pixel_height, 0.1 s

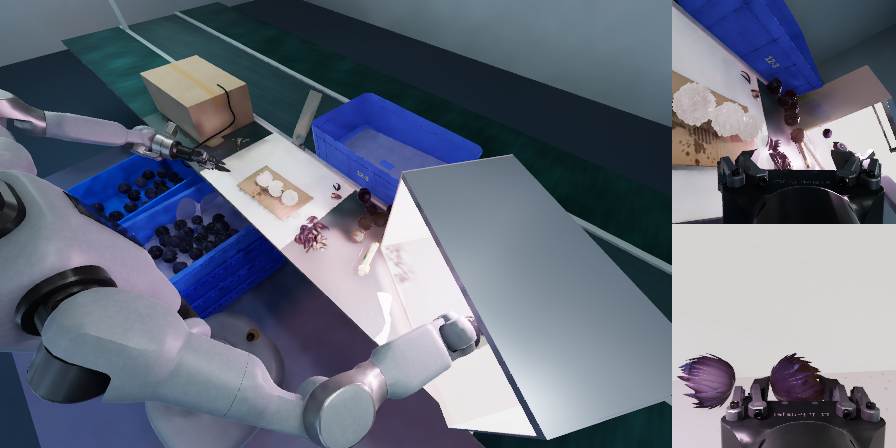R 540 815 206, 85 50 14, 16 1 -99, 55. L -396 676 745, 95 27 -17, 16 -86 -48, 79. Camera 872, 1 81 59, 100 -1 0

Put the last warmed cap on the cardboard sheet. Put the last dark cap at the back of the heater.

R516332045499502501536 L227167196500500500501
